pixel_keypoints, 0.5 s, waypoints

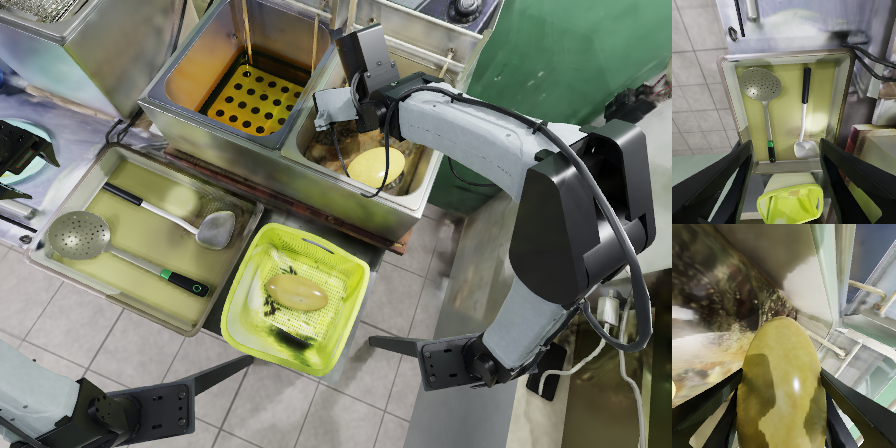R 62 -254 629, 3 -46 89, -24 -86 -44, 69. L -532 -82 574, -10 31 95, 42 -85 32, 68. Camera 801, 7 -31 -95

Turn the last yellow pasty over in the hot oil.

R531309522552326499522281542 L142375500221401501184464498
